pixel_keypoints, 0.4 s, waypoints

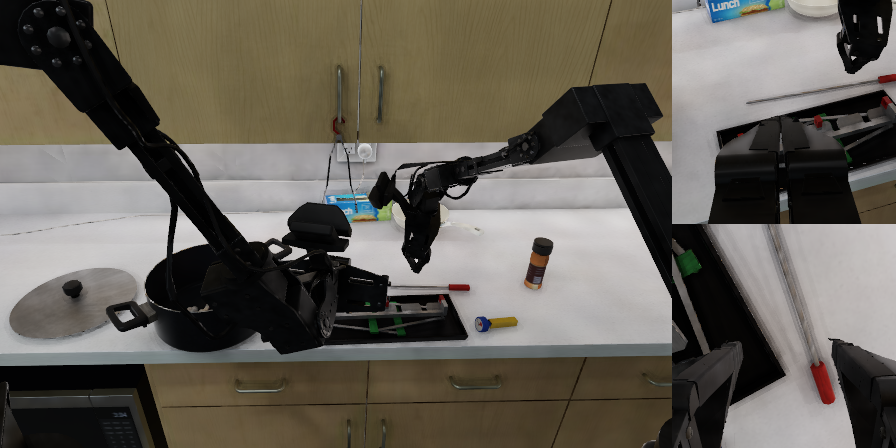R 177 75 900, -1 72 70, 34 -66 68, 52. L 9 62 616, 22 -22 95, 97 12 -20, 0. Camera 591, 0 -88 -47

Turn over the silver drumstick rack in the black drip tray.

R558500454558593421553565436 L485610500513565500499562500
